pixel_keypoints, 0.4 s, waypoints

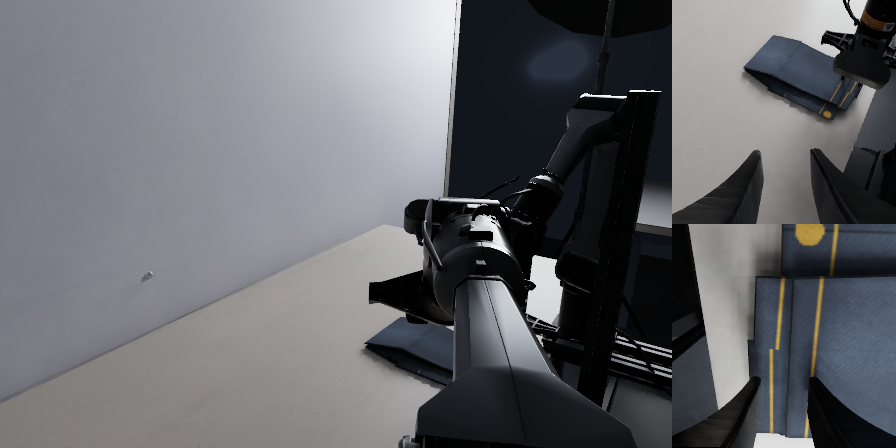R 291 230 868, 1 95 31, -79 -18 58, 29. L 123 104 603, 8 39 92, 99 3 -10, 30. Camera 513, 0 -95 -30

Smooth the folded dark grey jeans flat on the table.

R673590493682691492651676495 L614587500624630500579627500
